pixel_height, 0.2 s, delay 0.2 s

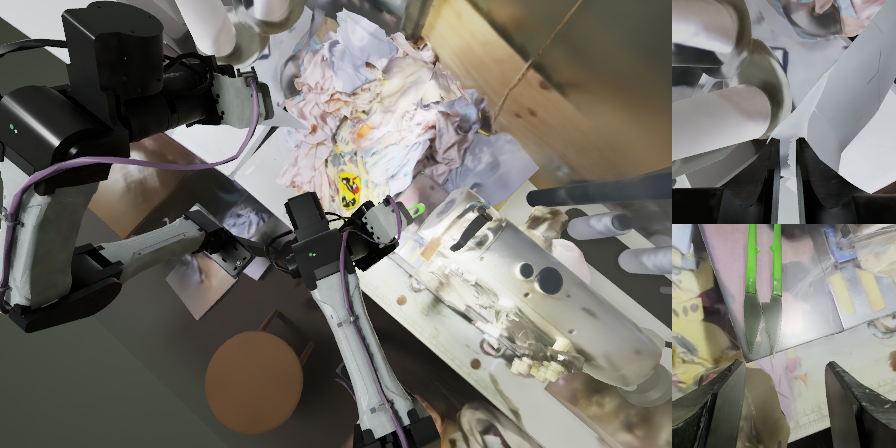R 92 631 57, 73 60 33, 50 -14 -86, 45. L -168 450 278, 48 63 61, 11 64 -76, 9. Camera 806, 1 99 13, 100 -1 0

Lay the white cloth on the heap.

R377262167508495501501 L248081385515510503491
